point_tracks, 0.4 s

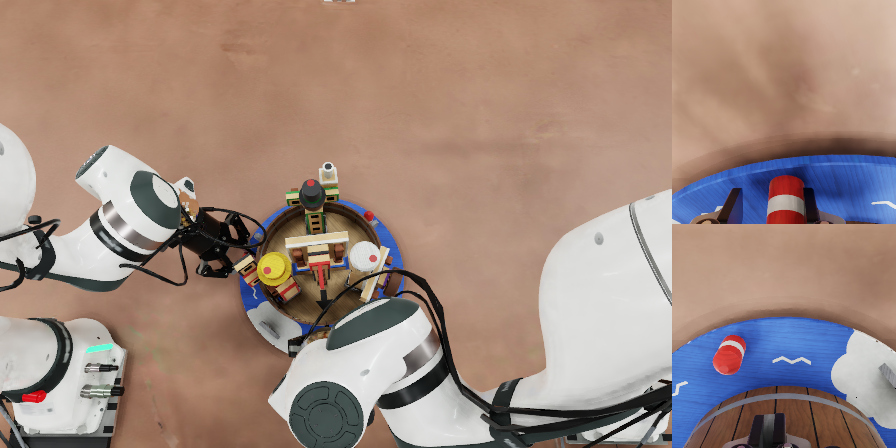R -14 202 709, -2 7 100, -100 6 -2, 9. L -191 80 832, 50 49 72, 41 -86 30, 40. Camera 849, 0 -32 -95
0: (327.8, 352.2, 0.589)
1: (336.2, 334.7, 0.709)
2: (320.0, 335.8, 0.709)
10: (204.5, 235.3, 0.746)
11: (252.8, 249.4, 0.842)
12: (239.3, 274.5, 0.823)

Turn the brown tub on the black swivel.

0: (317.9, 352.9, 0.590)
1: (326.1, 336.7, 0.709)
2: (315.1, 337.0, 0.709)
10: (203.3, 244.6, 0.735)
11: (253.4, 255.1, 0.831)
12: (241.6, 281.7, 0.812)
